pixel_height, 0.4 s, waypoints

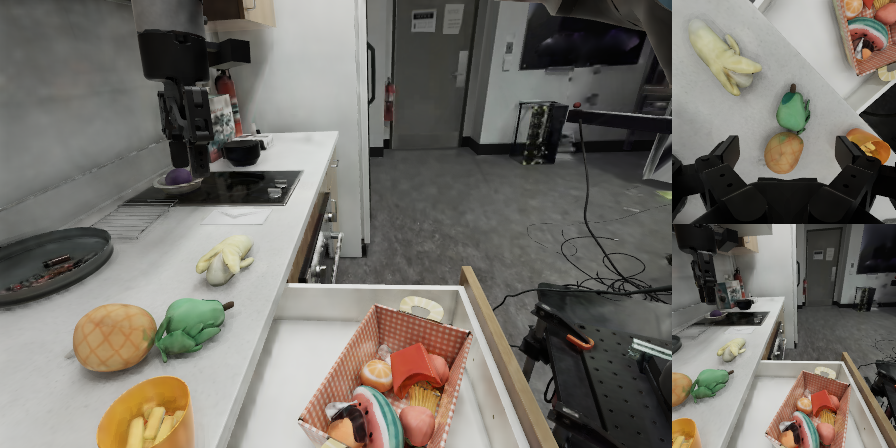R -205 126 431, -6 99 -15, 63 -8 -78, 85. Camera 566, -2 46 89, 100 5 0

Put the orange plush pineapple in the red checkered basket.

R101303289494554483500
